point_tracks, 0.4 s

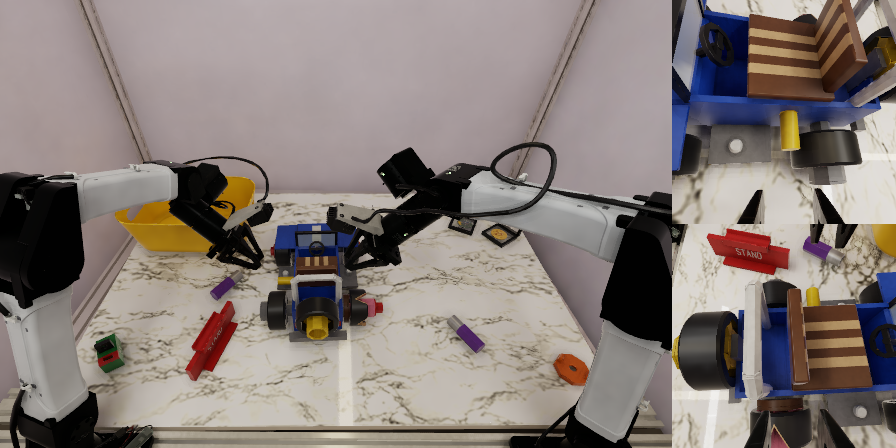R 30 67 638, -71 55 45, -2 -65 76, 26. L -170 75 709, 71 63 32, 1 44 -90, 30. Camera 647, 1 -76 -65
0: (400.9, 224.6, 0.584)
1: (352.1, 267.9, 0.620)
2: (350.8, 250.3, 0.656)
10: (209.4, 223.8, 0.670)
11: (253.8, 265.5, 0.686)
12: (258.4, 252.9, 0.731)

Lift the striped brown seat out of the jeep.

0: (384.0, 232.7, 0.608)
1: (337.8, 274.4, 0.641)
2: (336.6, 257.3, 0.676)
